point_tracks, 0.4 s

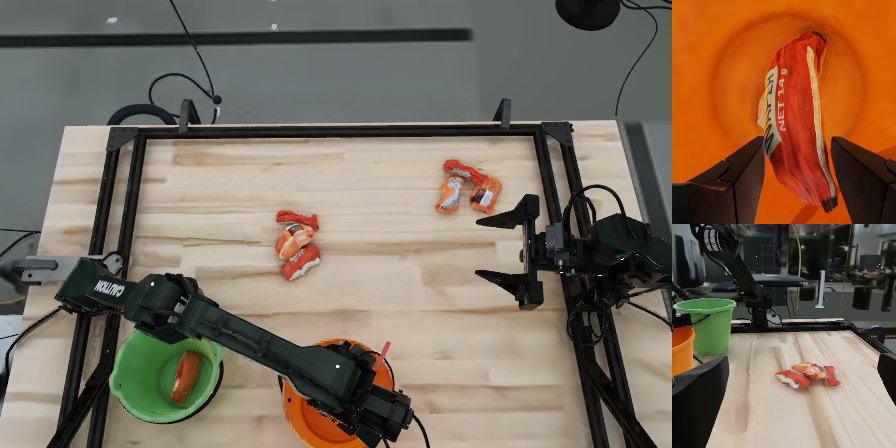R 233 38 891, -100 -9 2, 9 -93 37, 80. L 0 292 915, 3 39 92, 79 55 -26, 33. Camera 1040, 0 -39 -92
0: (558.3, 254.7, 0.889)
1: (482.6, 277.8, 0.873)
2: (482.4, 218.8, 0.910)
10: (333.7, 394.2, 0.805)
11: (349.0, 412.8, 0.908)
12: (323.2, 392.3, 0.922)

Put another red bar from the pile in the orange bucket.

0: (558.2, 254.7, 0.889)
1: (482.5, 277.9, 0.873)
2: (482.4, 218.8, 0.910)
10: (333.8, 395.0, 0.804)
11: (352.9, 416.5, 0.906)
12: (319.6, 390.1, 0.923)
